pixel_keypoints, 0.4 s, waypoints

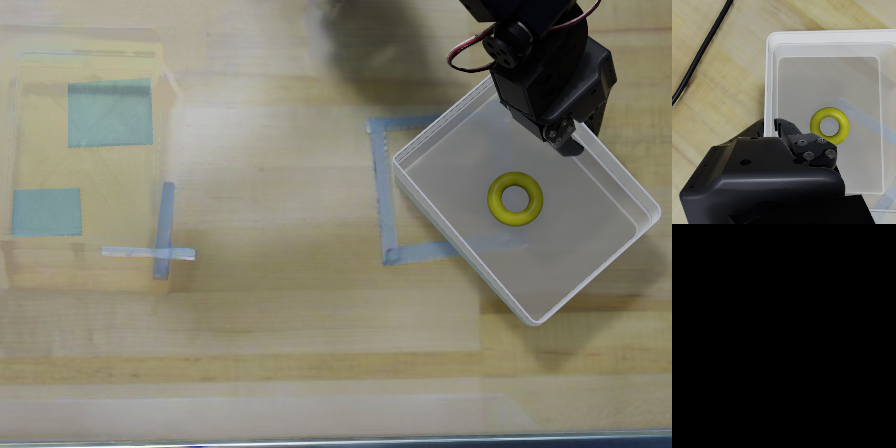R 162 -51 796, 33 45 83, -75 66 -6, 4. Camera 810, -1 -19 -98

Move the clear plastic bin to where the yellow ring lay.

R714224456747359466726387466
